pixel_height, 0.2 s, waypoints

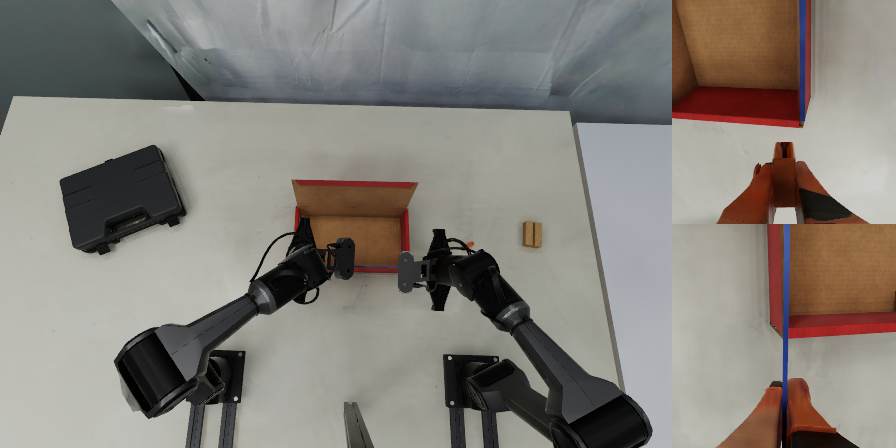R 198 839 166, -12 97 21, 5 -21 98, 2. L -79 811 181, -20 95 22, -6 21 -98, 10. Camera 971, 0 95 31, 100 0 0

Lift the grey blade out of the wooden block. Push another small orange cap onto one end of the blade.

R426269132500500500498 L302261163500499498490
